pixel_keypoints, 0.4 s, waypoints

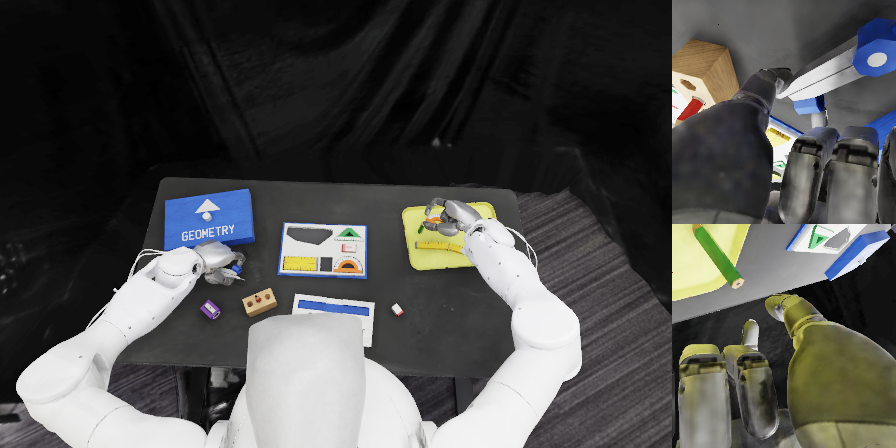R 265 -17 1170, -65 15 74, -28 86 -42, 21, tips -43 -82 197, -41 -107 196, -22 -77 99, -3 -78 93, 16 -85 82. L -300 141 1169, 13 47 87, 29 -86 42, 36, tips -50 71 198, -51 117 198, -28 75 100, -8 77 94, 9 86 86. Camera 1154, 0 -43 -90

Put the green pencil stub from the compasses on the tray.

R626481500591481501588502498t500500500i500500500m500500500 L383548505402562503396584506i500500500r500500500l500500500
